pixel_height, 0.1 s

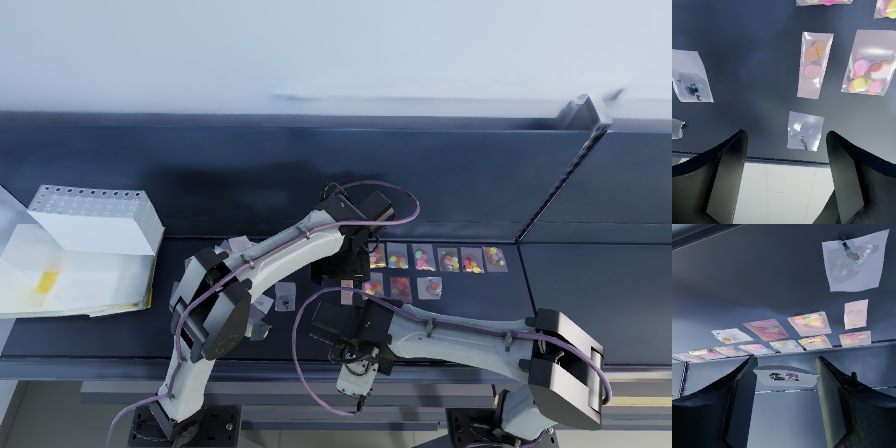R 103 809 271, 11 95 30, -94 0 35, 48. L 20 802 362, -5 97 22, 100 5 4, 65. Camera 898, 2 85 53, 100 -2 0

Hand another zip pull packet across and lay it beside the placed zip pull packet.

R401326087497530500496 L325275102507501496501
